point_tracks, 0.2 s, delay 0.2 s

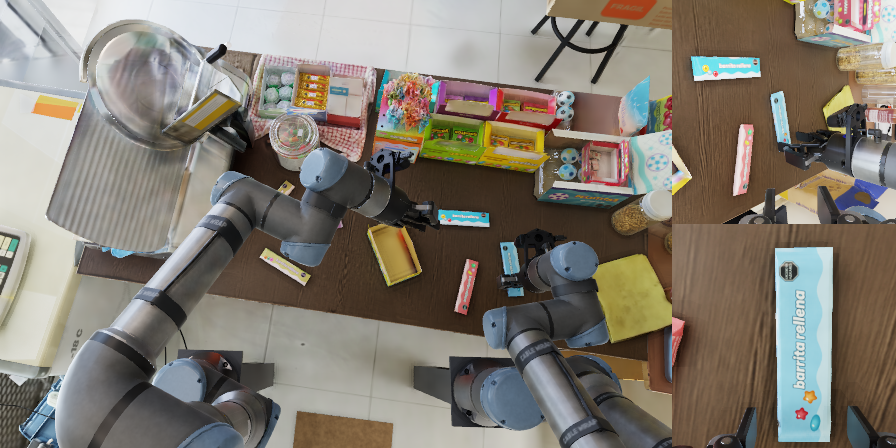R 454 152 1173, 1 27 96, 100 -5 0, 63. L 192 1 967, 71 30 64, 69 -10 -72, 32. Camera 1203, -1 -28 -96
0: (535.9, 276.6, 1.057)
1: (500.2, 285.2, 1.173)
2: (533.3, 283.6, 1.173)
10: (391.8, 205.9, 0.891)
11: (439.0, 223.4, 0.949)
12: (418.1, 225.9, 0.986)

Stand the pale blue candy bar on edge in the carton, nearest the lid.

0: (533.9, 277.1, 1.074)
1: (500.8, 285.6, 1.189)
2: (529.6, 284.0, 1.189)
10: (391.8, 205.9, 0.891)
11: (439.2, 223.4, 0.948)
12: (418.0, 226.0, 0.986)
